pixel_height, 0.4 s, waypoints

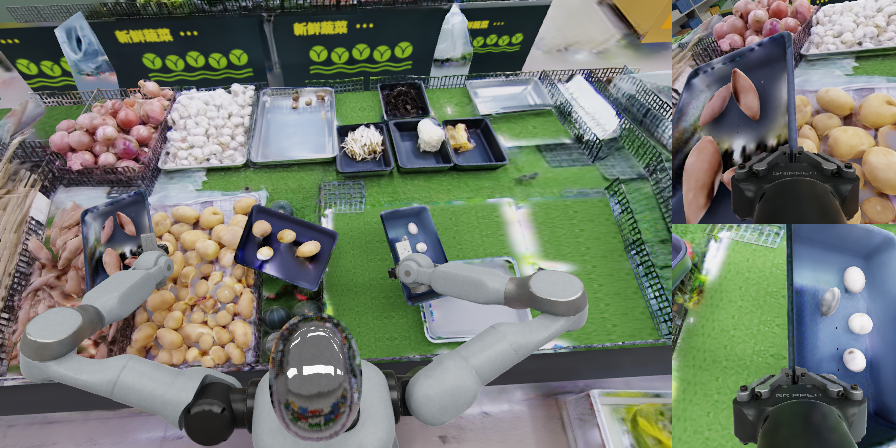R 198 1257 597, -2 90 43, 97 -9 23, 5. L -652 1204 676, -42 66 63, 91 25 34, 5. Camera 1363, -1 85 53, 100 1 0

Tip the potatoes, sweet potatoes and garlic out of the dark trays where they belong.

R408264152514502527495 L122224206507497491495
